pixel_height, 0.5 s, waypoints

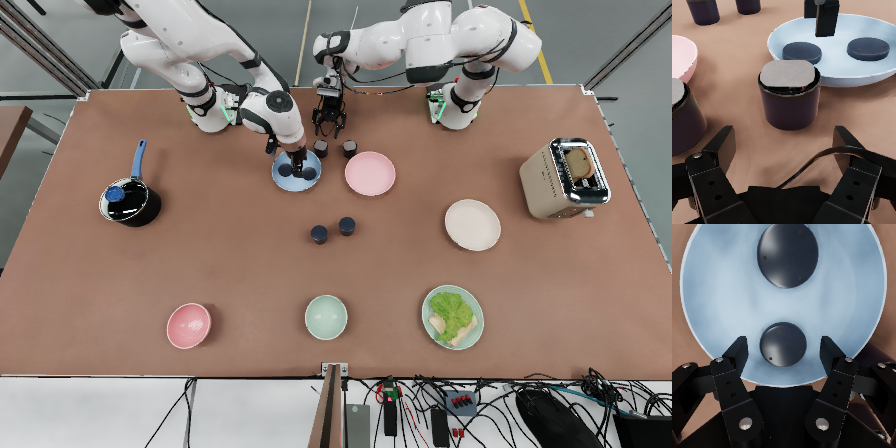R -144 887 550, 4 100 4, 14 -5 99, 73. L -55 906 713, -20 43 -88, -97 5 24, 78. Camera 940, -1 94 33, 100 1 0

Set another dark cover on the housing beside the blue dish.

R308170042495501496499 L324135045495502508499
